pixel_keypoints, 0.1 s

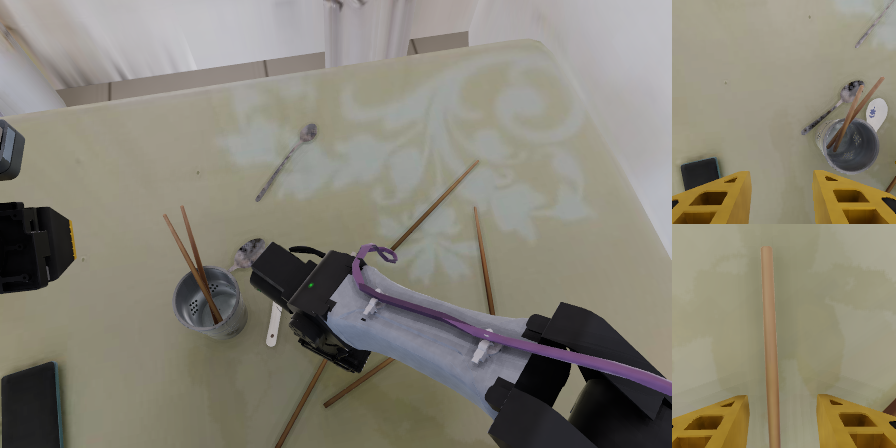R 2 171 670, 3 42 90, 88 42 -23, 30. L -271 16 425, -3 -5 100, 99 -11 3, 28. Camera 698, 0 -40 -92

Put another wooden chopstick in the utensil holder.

R497647513481660512514687513 L115552500231523500173532500
